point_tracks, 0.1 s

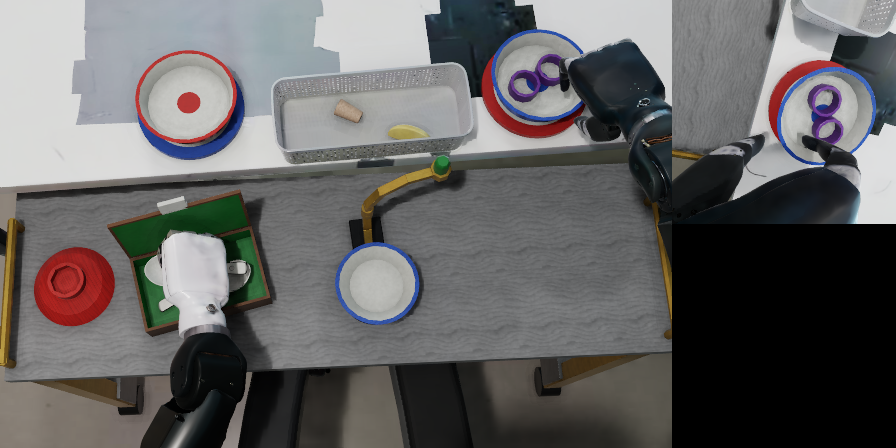R 281 -144 996, -8 11 99, -36 -93 8, 34, tips -3 89 169, -4 146 178, -13 98 123, -34 102 116, -48 104 110. L -194 63 1113, -48 15 86, 13 -96 24, 20, tips 3 126 131, 1 173 138, 10 127 91, 27 127 89, 49 130 87. Camera 1004, 0 -28 -96
0: (612.6, 74.1, 0.877)
1: (580.4, 124.0, 0.994)
2: (563.0, 82.7, 0.998)
3: (-0.003, 0.089, 0.169)
4: (-0.004, 0.146, 0.178)
5: (-0.013, 0.098, 0.123)
6: (-0.034, 0.102, 0.116)
7: (-0.048, 0.104, 0.110)
10: (223.4, 261.0, 1.009)
11: (193.1, 257.0, 1.118)
12: (188.0, 286.1, 1.108)
13: (0.003, 0.126, 0.131)
14: (0.001, 0.173, 0.138)
15: (0.010, 0.127, 0.091)
16: (0.027, 0.127, 0.089)
17: (0.049, 0.130, 0.087)

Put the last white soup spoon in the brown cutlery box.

0: (612.7, 74.1, 0.877)
1: (580.2, 123.3, 0.994)
2: (563.4, 83.6, 0.998)
10: (222.8, 260.2, 1.011)
11: (193.0, 258.9, 1.119)
12: (189.0, 283.1, 1.111)
14: (0.001, 0.174, 0.138)
